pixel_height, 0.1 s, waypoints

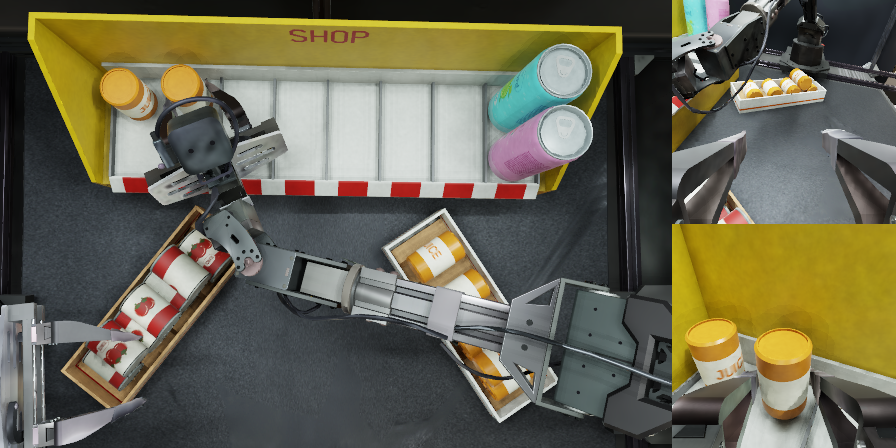R -151 579 174, -39 28 88, 91 0 41, 41. L -187 515 -117, 96 26 8, 12 -15 -98, 53. Camera 708, 3 100 5, 100 -3 0

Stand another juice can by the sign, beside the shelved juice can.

R183093149502500504487 L132369194500500500500
